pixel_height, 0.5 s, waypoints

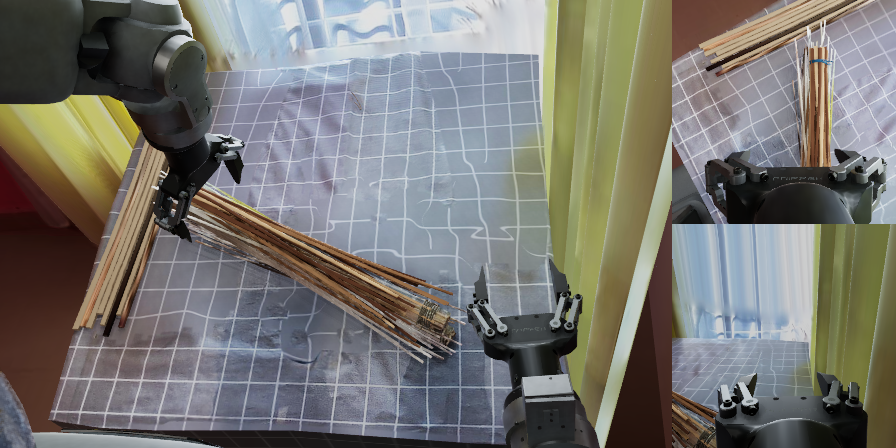R 57 693 414, 1 22 97, 100 0 -1, 72. L -310 672 536, -14 98 10, 55 0 83, 101. Camera 858, -17 79 58, 98 21 0

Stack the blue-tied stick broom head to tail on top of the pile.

done
